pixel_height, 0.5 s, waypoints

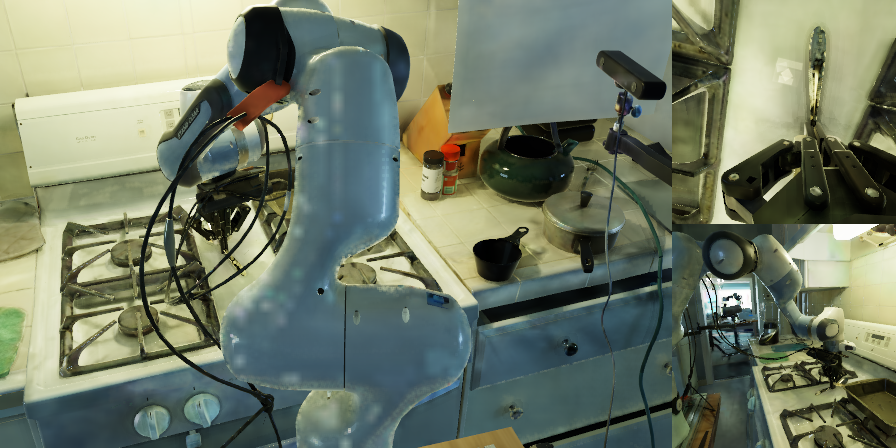R -228 769 1125, 0 100 0, -85 1 -52, 6. Camera 769, 0 54 84, 100 0 0

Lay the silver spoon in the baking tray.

R220228046500500500494
